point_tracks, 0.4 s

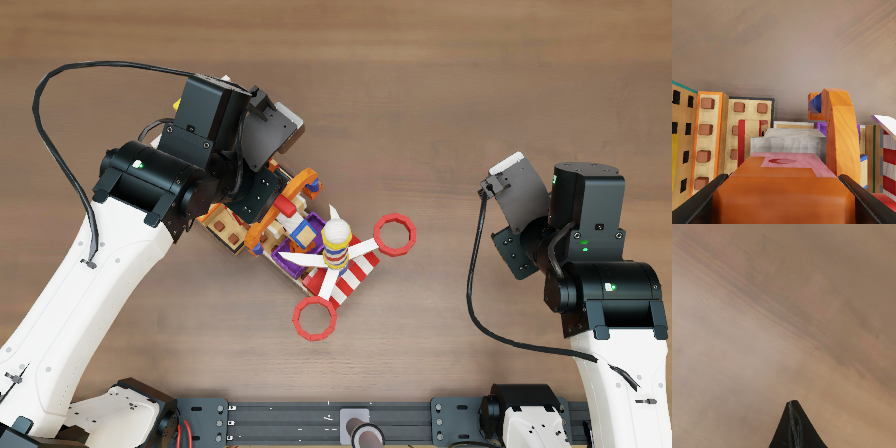R 238 -11 733, 0 -30 95, 84 -53 -16, 0. L -92 -63 732, 31 -10 95, 77 61 -19, 52. Camera 896, 1 -29 -96
0: (555.4, 247.3, 0.619)
1: (514.0, 219.7, 0.735)
2: (527.8, 211.5, 0.731)
10: (217.3, 177.1, 0.618)
11: (285.7, 192.1, 0.725)
12: (244.0, 158.5, 0.738)

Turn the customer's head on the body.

0: (555.3, 247.4, 0.619)
1: (514.0, 219.7, 0.735)
2: (527.8, 211.5, 0.731)
10: (210.4, 165.9, 0.622)
11: (281.7, 196.7, 0.722)
12: (254.4, 153.7, 0.740)
